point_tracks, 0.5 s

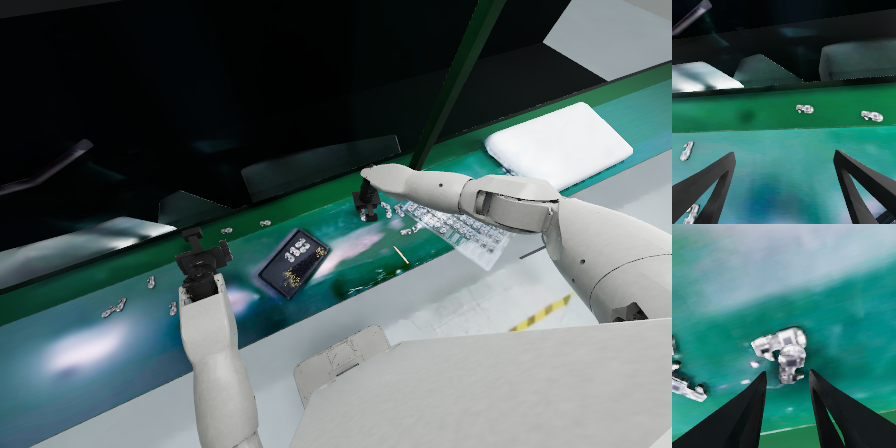R 116 -61 1000, -3 47 88, -99 11 -9, 39. L -408 79 746, -42 -34 84, 90 -29 32, 89. Base. Head -25 62. Camera 875, 2 -46 -89
0: (367.6, 193.0, 0.894)
1: (370.4, 208.9, 1.002)
2: (356.6, 210.4, 0.997)
10: (204.2, 267.7, 0.645)
11: (224.5, 243.4, 0.764)
12: (187.1, 254.8, 0.728)
base: (0.000, 0.000, 0.000)
head: (-0.437, 1.075)

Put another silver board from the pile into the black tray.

0: (368.0, 193.0, 0.900)
1: (371.0, 208.8, 1.009)
2: (356.9, 210.2, 1.004)
10: (204.2, 267.7, 0.645)
11: (224.5, 243.3, 0.764)
12: (187.1, 254.8, 0.728)
head: (-0.437, 1.073)
